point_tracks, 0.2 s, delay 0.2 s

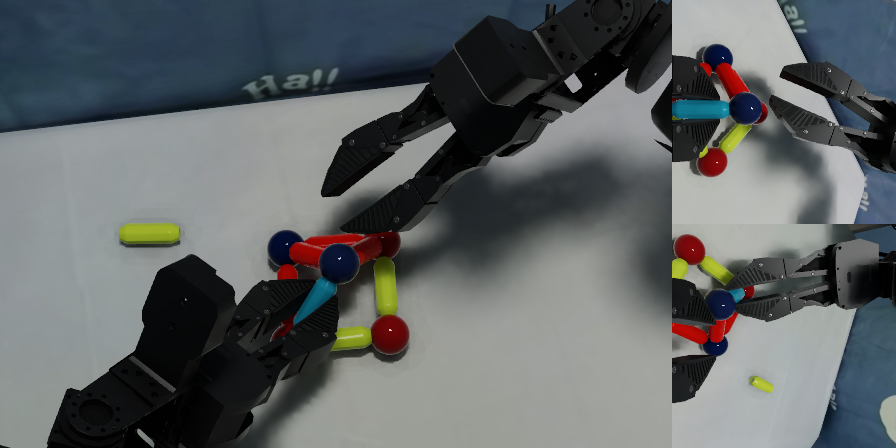R 11 -17 751, -72 52 46, -48 -85 23, 29. L -20 68 753, 50 -31 81, 78 56 -27, 18. Camera 761, 0 -41 -91
0: (464.0, 119.6, 0.696)
1: (364.3, 229.1, 0.746)
2: (335.8, 178.8, 0.757)
10: (224.6, 369.9, 0.655)
11: (329.8, 319.8, 0.748)
12: (294.4, 292.9, 0.758)

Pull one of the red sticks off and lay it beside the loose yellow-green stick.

0: (494.5, 127.6, 0.699)
1: (396.4, 241.0, 0.746)
2: (363.3, 191.2, 0.755)
10: (224.7, 369.9, 0.655)
11: (321.6, 313.6, 0.750)
12: (302.8, 299.2, 0.755)
